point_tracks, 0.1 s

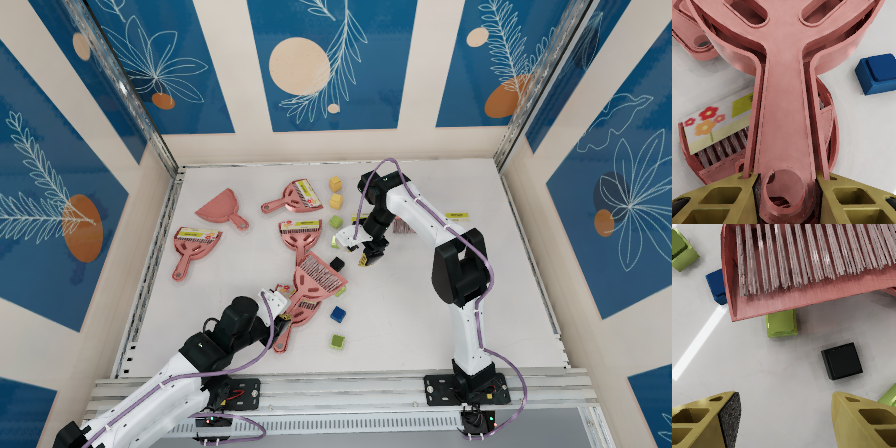R 54 85 961, -42 73 53, -58 -67 47, 46. L -137 231 928, 53 -12 84, 74 56 -38, 23. Camera 974, -1 -55 -84
0: (378.1, 222.7, 0.897)
1: (363.9, 264.9, 0.946)
2: (348.9, 247.3, 0.976)
10: (248.4, 331.6, 0.827)
11: (288.4, 319.7, 0.919)
12: (276.9, 308.7, 0.936)

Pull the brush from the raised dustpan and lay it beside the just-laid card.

0: (351.8, 232.6, 0.870)
1: (335.4, 276.8, 0.907)
2: (320.2, 260.1, 0.933)
10: (248.3, 331.6, 0.827)
11: (285.2, 316.8, 0.924)
12: (279.9, 311.7, 0.931)
